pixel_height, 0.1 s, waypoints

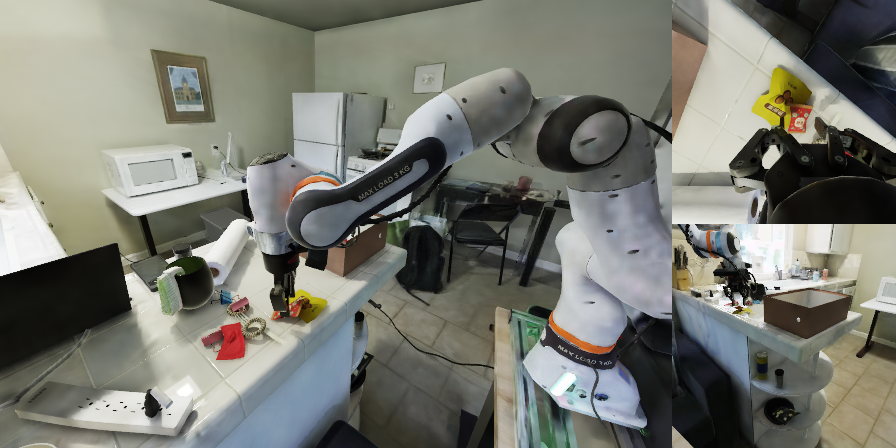R -103 431 486, 3 100 6, -6 7 -100, 56. Camera 471, 1 42 91, 100 -2 0

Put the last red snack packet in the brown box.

R287309022500502503501
